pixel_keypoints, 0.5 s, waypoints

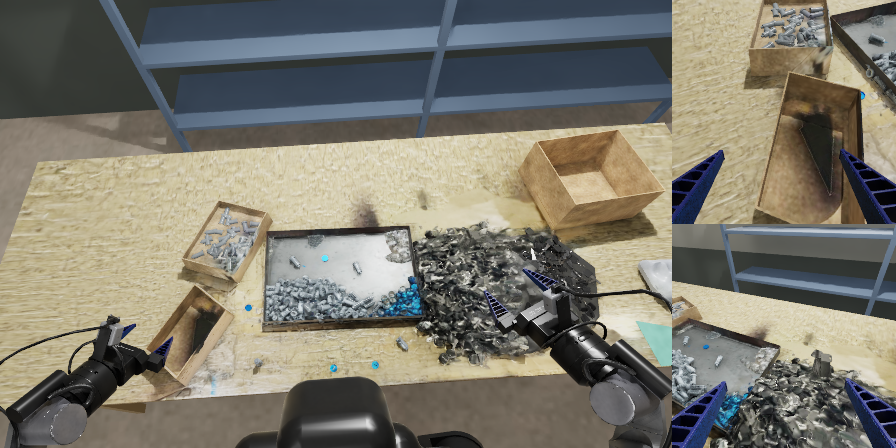R 370 126 873, -43 -61 66, 89 -42 20, 103. L -446 263 977, 27 -39 88, 95 25 -19, 103. Camera 1105, -2 -48 -88

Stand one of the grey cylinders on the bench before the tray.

R693626533628597511658557534
